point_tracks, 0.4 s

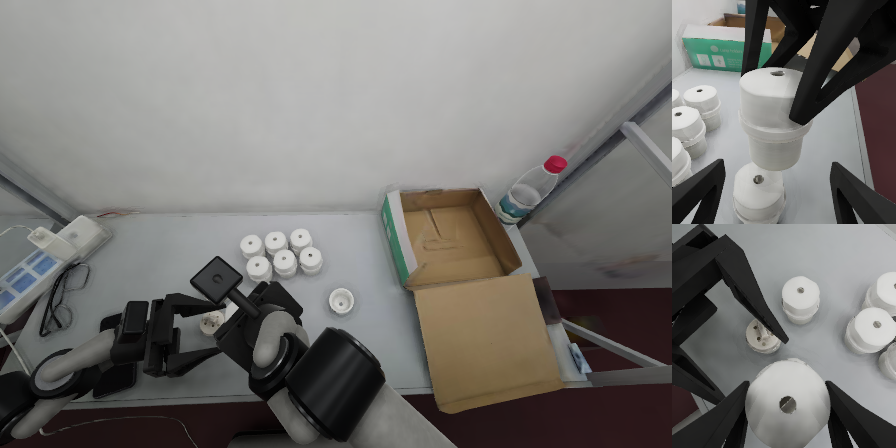R -147 140 416, -63 9 77, 55 -65 52, 46. L -191 168 437, 95 -7 31, 23 82 -53, 65. Camera 579, 3 -54 -84
0: (276.3, 331.6, 0.323)
1: (224.5, 333.0, 0.399)
2: (255.9, 297.6, 0.433)
10: (131.2, 342.3, 0.400)
11: (218.7, 355.4, 0.415)
12: (218.6, 302.0, 0.460)

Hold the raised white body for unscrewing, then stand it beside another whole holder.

0: (268.3, 334.8, 0.318)
1: (229.2, 322.4, 0.405)
2: (239.0, 311.5, 0.416)
10: (135.0, 339.7, 0.402)
11: (221.4, 354.6, 0.417)
12: (221.8, 300.6, 0.463)
